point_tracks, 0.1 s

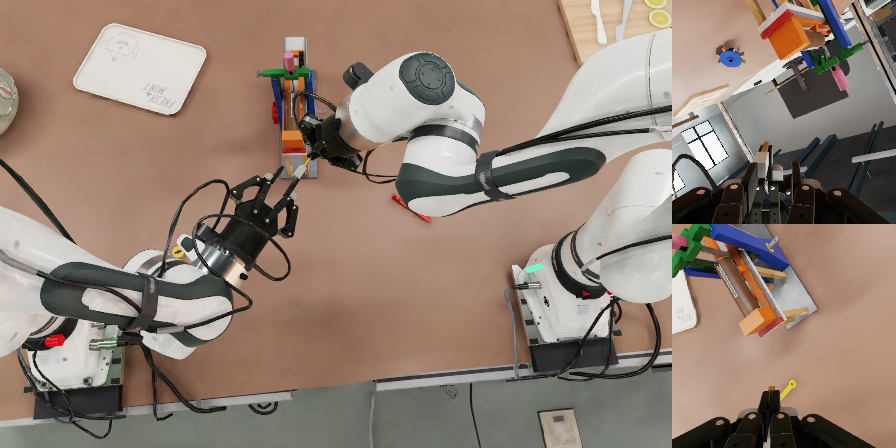R -40 -130 902, -43 12 89, 75 60 28, 5. L -90 -82 883, 50 -80 34, -75 -59 -29, 32. Camera 1088, -1 -33 -94
0: (343.3, 134.7, 0.794)
1: (309.1, 148.7, 0.898)
2: (319.6, 157.6, 0.905)
10: (248.6, 231.6, 0.842)
11: (274.6, 169.2, 0.875)
12: (297.2, 187.2, 0.890)

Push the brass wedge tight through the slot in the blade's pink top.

0: (342.7, 134.9, 0.795)
1: (309.8, 149.9, 0.899)
2: (318.1, 156.9, 0.905)
10: (259.1, 226.9, 0.852)
11: (285.7, 166.1, 0.887)
12: (307.4, 184.4, 0.901)
